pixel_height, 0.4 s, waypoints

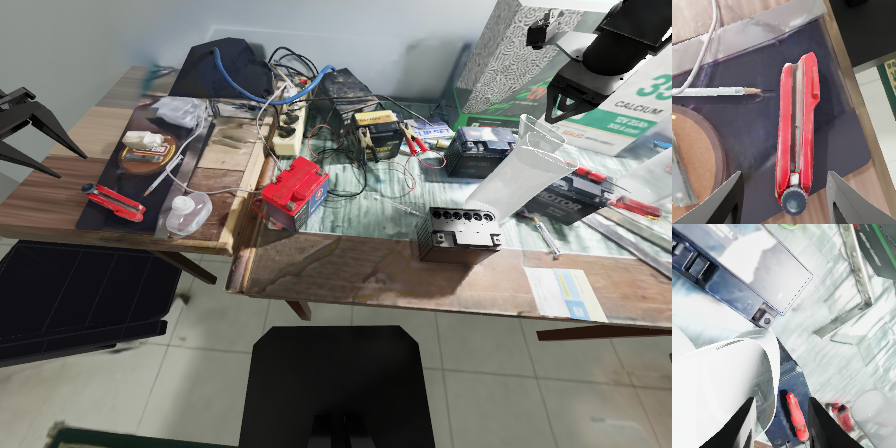R 374 229 346, 23 95 20, 74 -31 60, 28. L -439 290 273, 47 86 -20, -36 -2 -93, 45. Base. Camera 414, 2 87 49, 100 -2 0

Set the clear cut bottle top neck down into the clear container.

R553119169500501501501 L062156138502499504501
